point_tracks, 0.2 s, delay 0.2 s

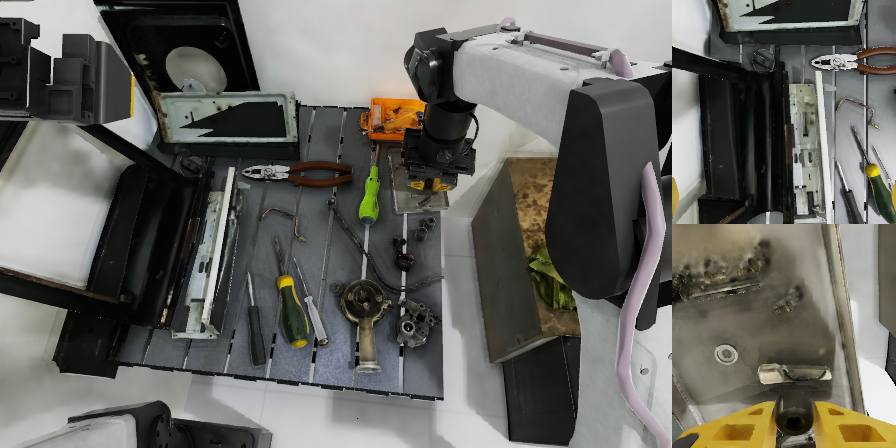R 149 -66 626, 5 45 89, 98 15 -13, 15. L -240 -109 339, 8 -2 100, 100 5 -8, 94. Camera 558, -6 -46 -88
0: (443.4, 134.0, 0.519)
1: (417.9, 181.3, 0.628)
2: (439.7, 184.3, 0.623)
10: (-105.7, 34.9, 0.220)
11: (123.5, 100.5, 0.335)
12: (1.2, 97.4, 0.344)

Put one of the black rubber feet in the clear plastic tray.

0: (437.9, 147.0, 0.540)
1: (417.2, 194.7, 0.645)
2: (435.5, 196.7, 0.641)
10: (-106.1, 34.7, 0.220)
11: (123.4, 100.2, 0.334)
12: (1.0, 97.1, 0.344)
